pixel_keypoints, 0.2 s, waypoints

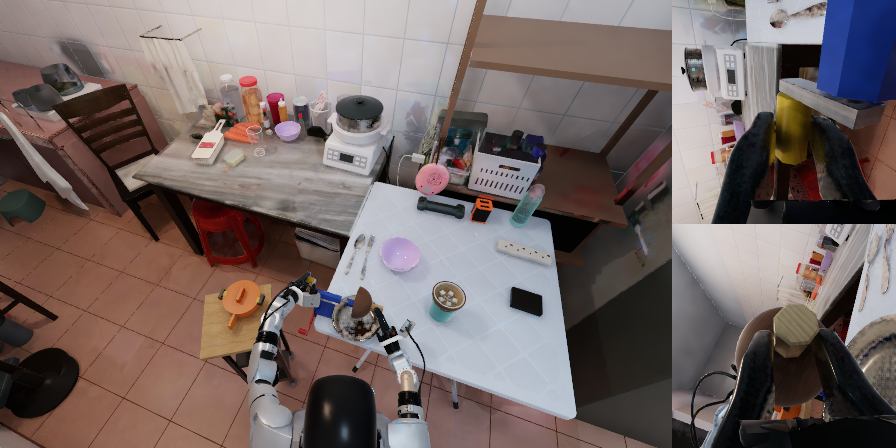R 128 272 965, -36 -84 40, 14 37 92, 25. L -96 185 1051, 41 -38 83, -12 88 46, 21. Camera 1034, -2 -65 -76

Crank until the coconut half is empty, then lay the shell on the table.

R553686501536629513535630490 L457600487477574481477567489
